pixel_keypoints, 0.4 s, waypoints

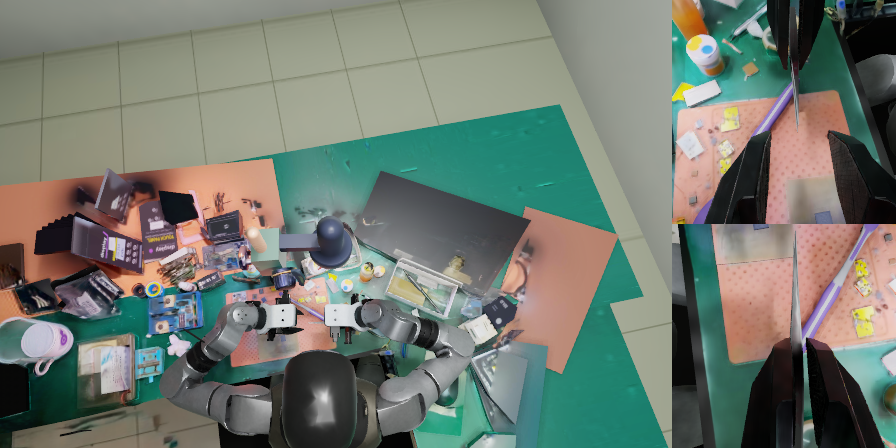R -7 241 1026, -63 27 73, -2 -94 33, 7. L -84 232 992, 74 21 64, 2 94 -34, 30. Camera 1127, 1 -32 -95

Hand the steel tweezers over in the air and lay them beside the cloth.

R530638500497652501497640499 L443644537483661536483635533
